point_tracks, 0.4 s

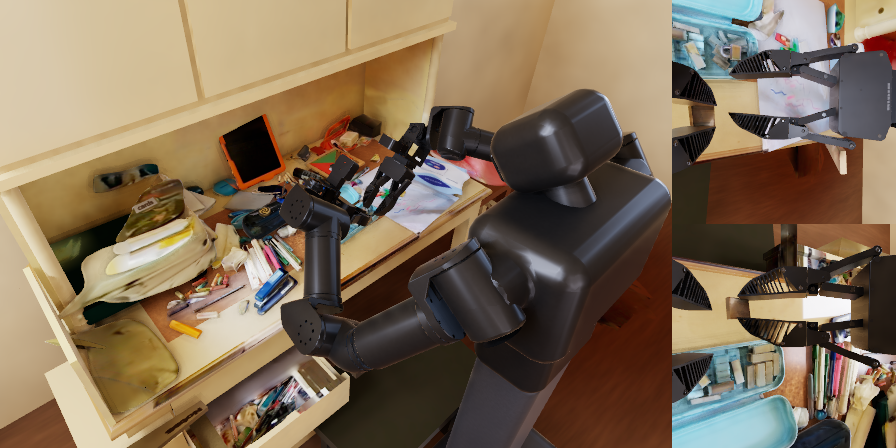R 100 -43 1320, -54 83 16, -63 -52 58, 37. L 73 -18 1275, 60 17 78, 62 52 -59, 18. Camera 930, 0 -75 -66
0: (397.3, 171.1, 1.301)
1: (379.8, 213.5, 1.304)
2: (365.9, 203.2, 1.336)
10: (336.6, 208.2, 1.181)
11: (368.6, 220.7, 1.264)
12: (359.2, 213.4, 1.286)

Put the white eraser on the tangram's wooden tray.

0: (403.7, 177.6, 1.301)
1: (384.1, 218.8, 1.292)
2: (369.7, 208.2, 1.326)
10: (336.6, 208.1, 1.181)
11: (366.9, 219.2, 1.268)
12: (360.9, 214.7, 1.282)
